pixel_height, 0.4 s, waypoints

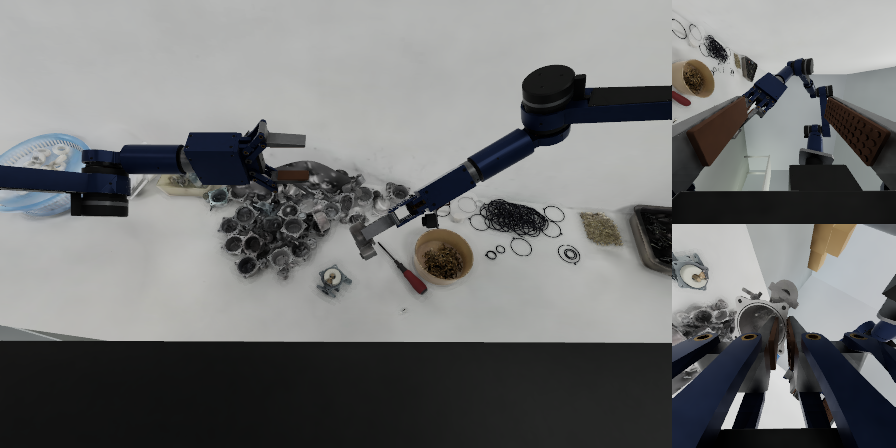R 66 492 288, -84 41 -34, -15 -79 -59, 8. L -45 390 360, 100 0 0, 0 -100 0, 74. Base. Head 0 58. Camera 778, 0 85 52, 100 0 0

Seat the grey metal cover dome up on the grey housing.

R363188367471532520492 L307160388500500500501 B500500500 E500499
